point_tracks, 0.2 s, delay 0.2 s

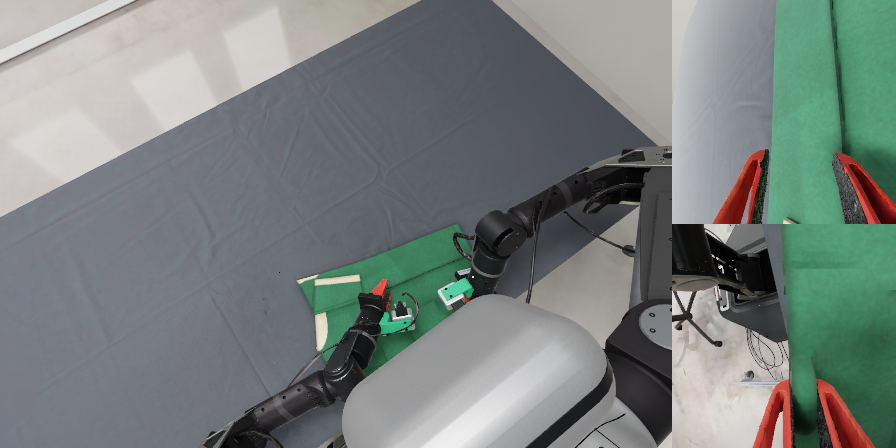R 300 191 841, -1 76 65, -29 -63 72, 11. L 109 149 868, 41 -54 73, 23 84 49, 35. Camera 926, 0 -33 -94
0: (488.0, 274.3, 0.763)
1: (477.3, 316.9, 0.830)
2: (469.3, 305.5, 0.853)
10: (365.1, 329.7, 0.780)
11: (386.2, 299.2, 0.881)
12: (382.2, 280.9, 0.854)

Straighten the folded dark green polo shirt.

0: (488.0, 274.4, 0.763)
1: (475.8, 314.8, 0.834)
2: (470.7, 307.6, 0.849)
10: (364.8, 331.3, 0.769)
11: (386.2, 300.3, 0.871)
12: (382.1, 281.5, 0.843)
